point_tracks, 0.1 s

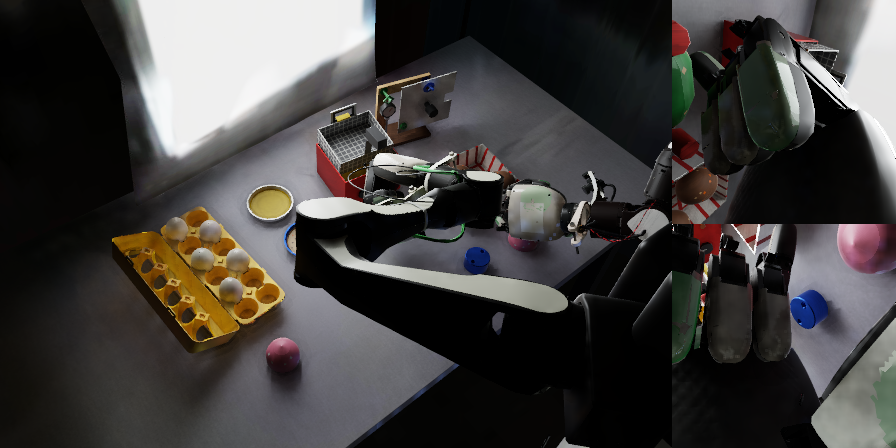R 351 -17 1172, 6 33 94, 98 14 -11, 79, tips 32 123 80, 38 18 87, 23 72 13, 39 70 2, 56 70 -11. L 92 -2 1138, 0 63 78, -53 -66 53, 49, tips 23 -111 78, 21 -35 81, 15 -74 14, 32 -74 2, 48 -75 -9. Camera 959, 0 -63 -78
0: (546.7, 189.7, 1.059)
1: (502.7, 210.9, 1.178)
2: (558.5, 218.6, 1.166)
3: (0.032, 0.123, 0.080)
4: (0.038, 0.018, 0.087)
5: (0.023, 0.072, 0.013)
6: (0.039, 0.070, 0.002)
7: (0.056, 0.070, -0.011)
10: (393.7, 176.2, 1.045)
11: (377.7, 210.2, 1.156)
12: (399.9, 236.2, 1.120)
13: (0.023, -0.111, 0.078)
14: (0.021, -0.035, 0.081)
15: (0.015, -0.074, 0.014)
16: (0.032, -0.074, 0.002)
17: (0.048, -0.075, -0.009)

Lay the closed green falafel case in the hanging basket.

0: (546.7, 189.7, 1.059)
1: (503.6, 211.0, 1.177)
2: (557.6, 218.5, 1.166)
4: (0.038, 0.017, 0.087)
10: (393.8, 175.8, 1.043)
11: (385.2, 218.9, 1.142)
12: (391.7, 226.5, 1.131)
